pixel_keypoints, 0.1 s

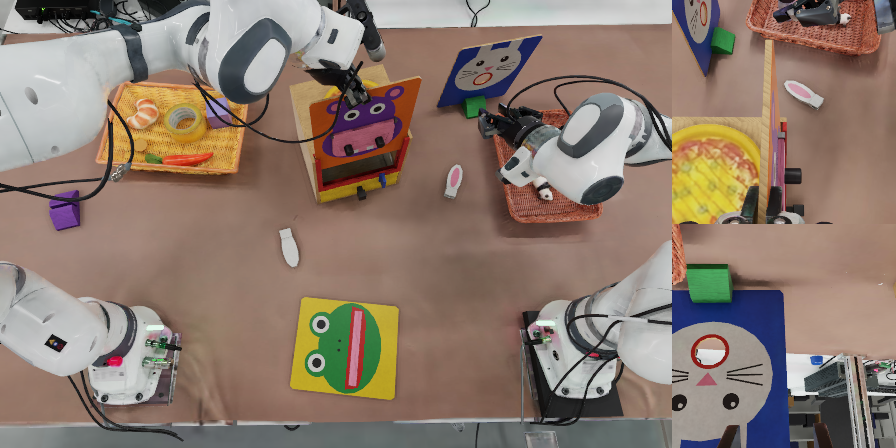R 365 -266 936, -24 -61 76, -96 27 -9, 44. L 51 -241 753, 50 16 85, 28 90 -34, 5. Camera 1034, -1 -35 -94

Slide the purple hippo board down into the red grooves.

R685364500668326501641337500 L497281541530331537527318534
